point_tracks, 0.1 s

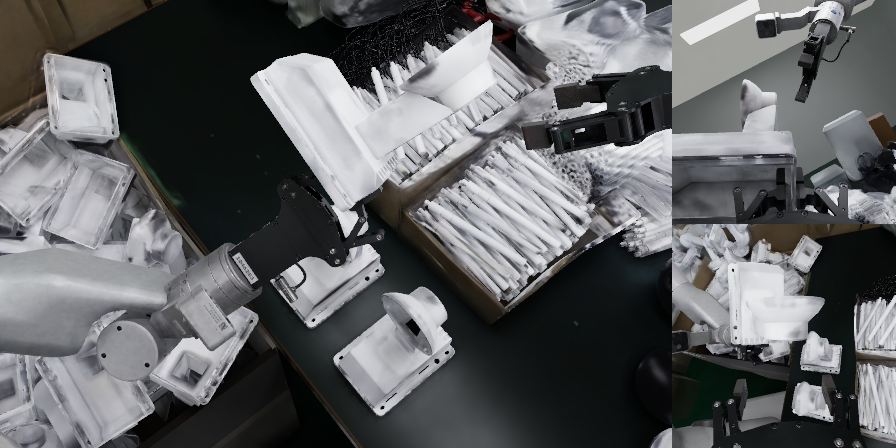R 167 -82 506, -79 3 61, 52 -49 70, 70. L 25 -32 595, 81 -54 -22, 57 81 10, 8. Camera 882, 0 -43 -90
0: (748.3, 88.8, 0.432)
1: (541.7, 137.6, 0.475)
2: (577.4, 91.9, 0.537)
10: (256.7, 260.4, 0.622)
11: (373.5, 200.3, 0.597)
12: (355.3, 174.1, 0.594)

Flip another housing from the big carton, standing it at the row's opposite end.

0: (745.8, 80.3, 0.432)
1: (538.9, 130.1, 0.475)
2: (576.8, 85.4, 0.538)
10: (259.0, 267.1, 0.626)
11: (373.0, 205.3, 0.599)
12: (360.2, 186.6, 0.597)
